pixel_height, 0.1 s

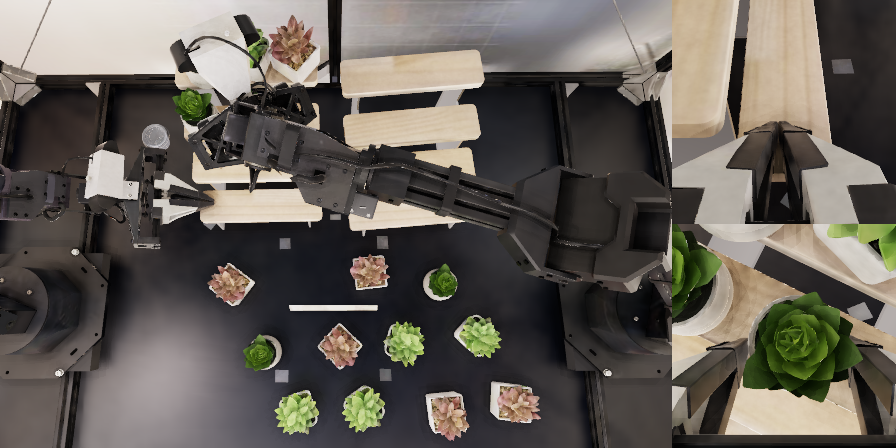R -120 540 268, -26 83 50, 89 0 47, 51. L -209 647 175, 92 38 3, 3 1 -100, 0. Camera 713, 0 98 21, 100 0 0

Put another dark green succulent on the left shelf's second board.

R251118173500500500507 L206207058497500503500
